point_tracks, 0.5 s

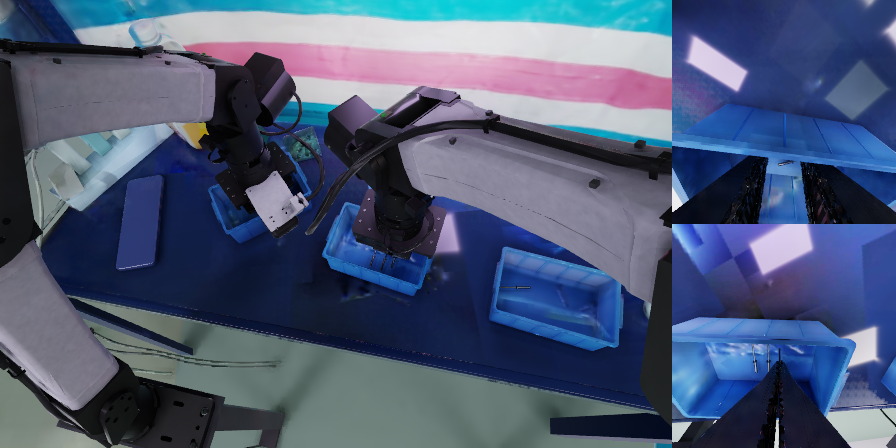R 86 36 554, 11 45 89, 92 28 -26, 3. L -106 -33 634, 10 46 88, -81 56 -20, 34. Camera 550, -11 -46 -88
0: (400.0, 207.9, 0.448)
1: (389.2, 246.9, 0.557)
2: (404.7, 251.7, 0.552)
10: (248.2, 158.2, 0.529)
11: (256.4, 212.9, 0.629)
12: (284.4, 194.7, 0.640)

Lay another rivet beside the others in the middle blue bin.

0: (398.9, 215.2, 0.462)
1: (390.7, 253.2, 0.570)
2: (404.0, 257.5, 0.564)
10: (248.9, 159.0, 0.531)
11: (256.3, 213.4, 0.631)
12: (284.3, 195.4, 0.642)
